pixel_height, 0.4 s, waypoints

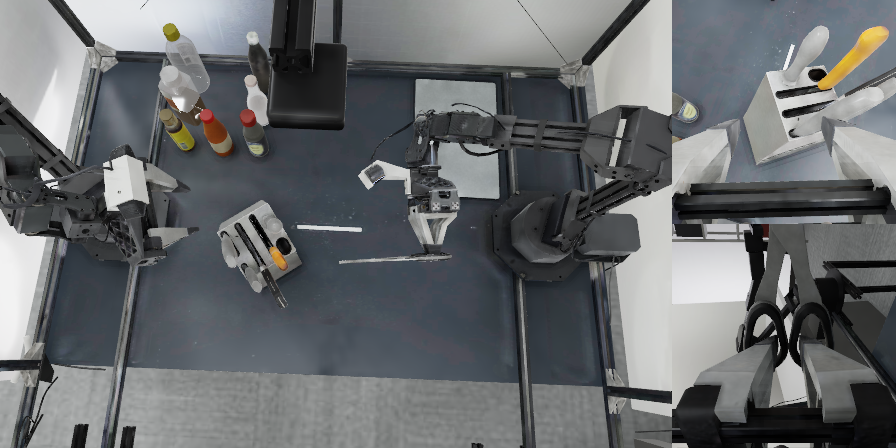R 161 758 157, 4 24 -97, -9 97 24, 16. L -232 680 206, 69 69 22, 27 5 -96, 61. Camera 1037, 0 96 26, 100 0 0

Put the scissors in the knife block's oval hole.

R425254313485536473484 L185211356500500500501
